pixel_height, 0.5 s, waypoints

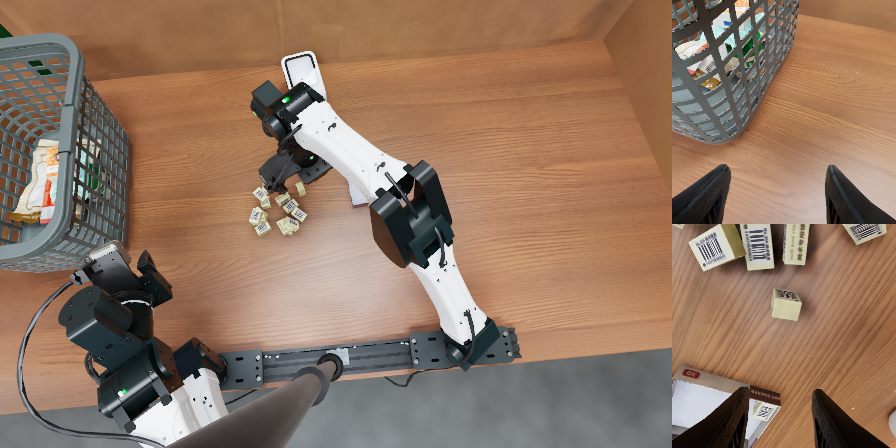R -65 726 367, 3 99 12, -59 -8 81, 34. L -360 631 137, -40 50 77, 89 0 46, 52. Camera 824, -1 95 32, 100 1 0

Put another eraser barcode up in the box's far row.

R260204089503438493501 L132265193500500500501
